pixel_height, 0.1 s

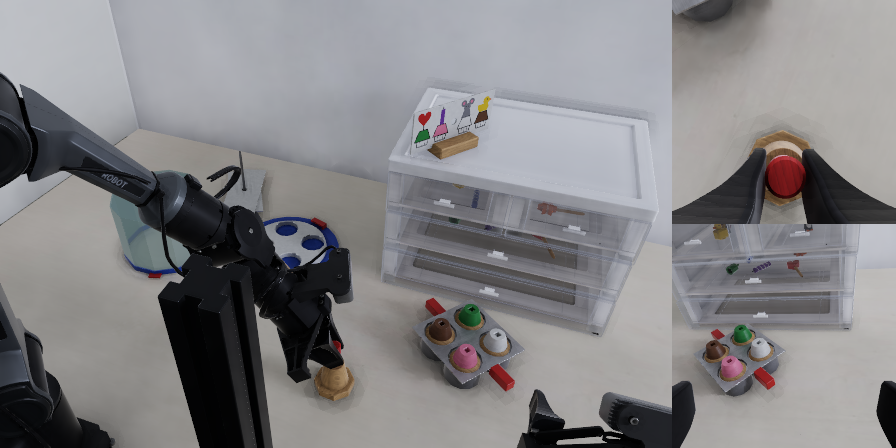R 242 472 301, 13 33 94, 97 14 -18, 98. L -4 578 464, 51 86 -1, -1 0 -100, 18. Camera 657, 0 62 78, 100 0 0

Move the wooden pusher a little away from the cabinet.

R595418185 L330353077499500501494
